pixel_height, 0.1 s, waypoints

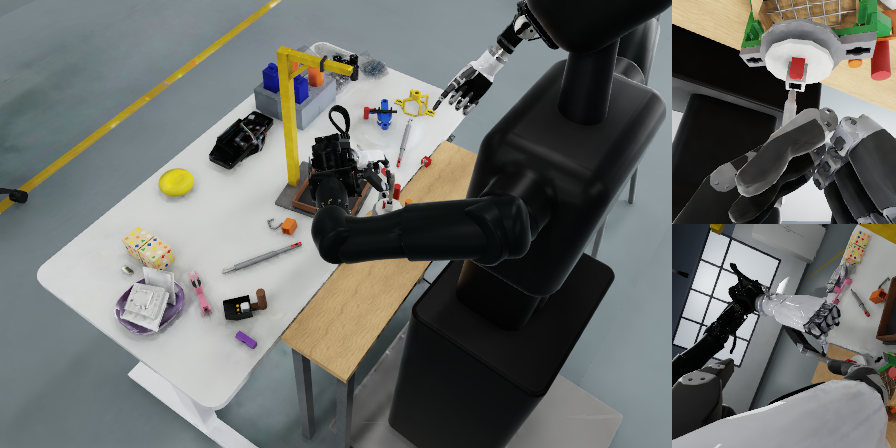R 254 861 1062, -79 4 -61, -21 92 34, 75, tips -14 98 193, -13 194 199, -26 128 150, -48 134 143, -69 139 137. L 130 977 889, 76 60 -23, 17 16 97, 11, tips 57 139 190, 60 174 199, 60 135 146, 80 139 136, 101 145 128. Camera 1143, 0 78 62, 100 0 0

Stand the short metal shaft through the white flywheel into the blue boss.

R442100282499499500503t500501500 L390187166500500500489t500500500i500500500
